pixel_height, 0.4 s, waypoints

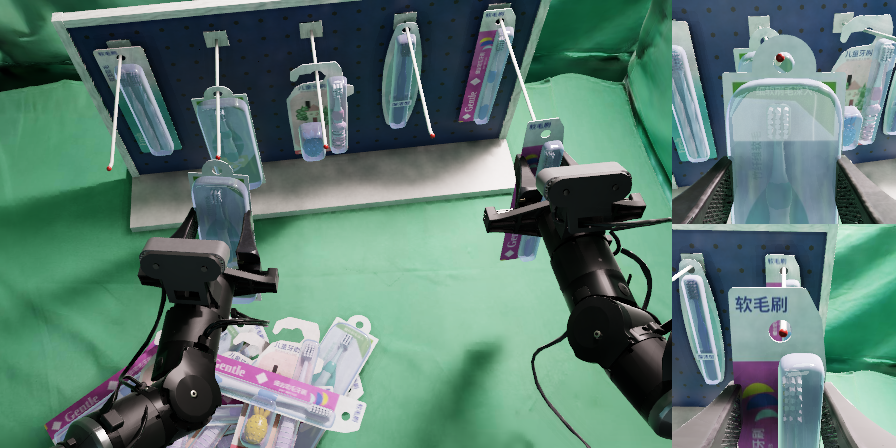R 212 626 422, -11 22 97, 99 0 11, 40. L -144 655 371, 7 12 99, 100 1 -7, 54. Camera 908, -2 87 49, 100 2 0

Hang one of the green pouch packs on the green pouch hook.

R542165282500500500489 L223202246501500499489
